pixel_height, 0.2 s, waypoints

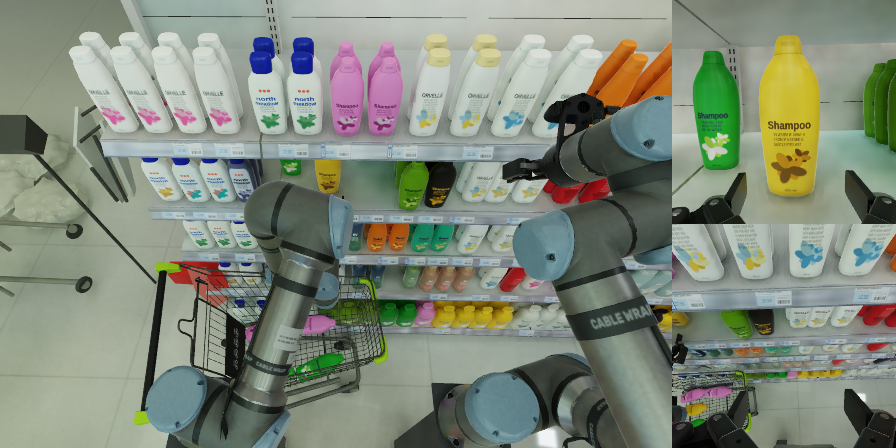R 376 579 490, 3 87 49, 100 0 -5, 88. L -32 941 726, 2 1 100, 100 1 -2, 87. Camera 1001, -1 83 55, 100 1 0

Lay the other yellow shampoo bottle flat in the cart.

R532179422500500500501 L328193065501500499501
